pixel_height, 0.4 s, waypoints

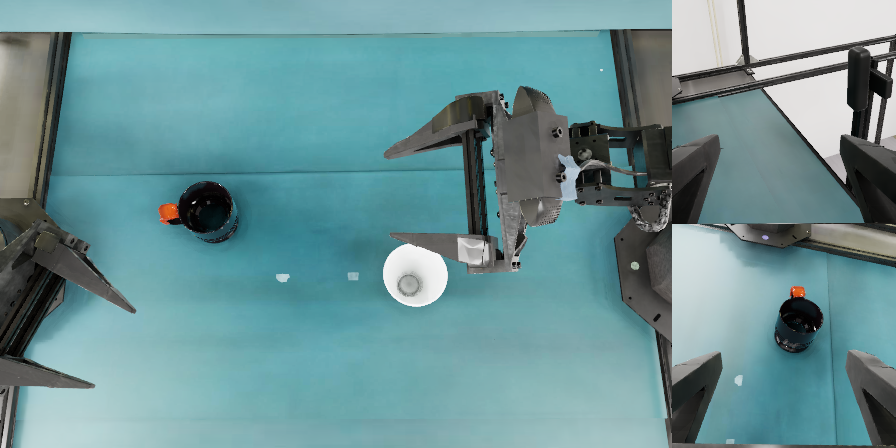R 53 509 175, -92 40 3, -5 -19 98, 65. L -210 517 43, 91 4 -41, -41 1 -91, 65. Camera 810, -1 96 28, 100 1 0

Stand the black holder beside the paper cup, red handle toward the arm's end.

R343184291502498484500 L071387295499517500500
